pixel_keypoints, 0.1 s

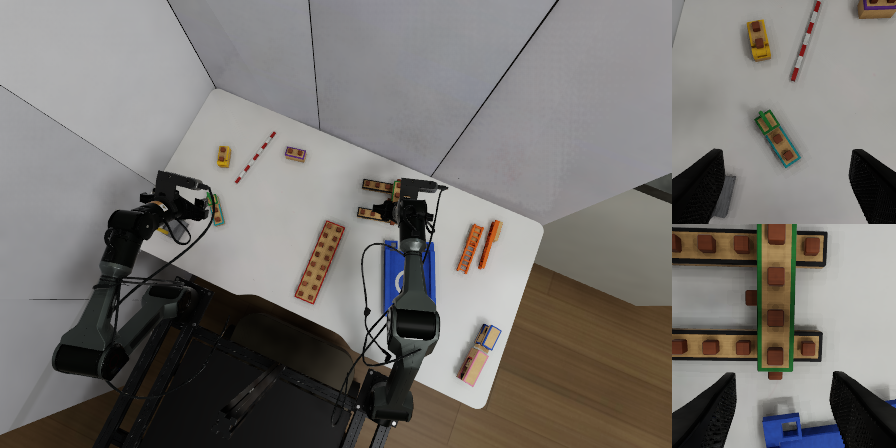R 183 -31 1075, 4 -1 100, 98 17 -4, 57. L -377 -66 953, 13 -30 94, 96 27 -5, 77. Camera 1151, 0 -22 -97

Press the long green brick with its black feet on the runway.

R566480509546475508575483507 L328480500373470500336454500
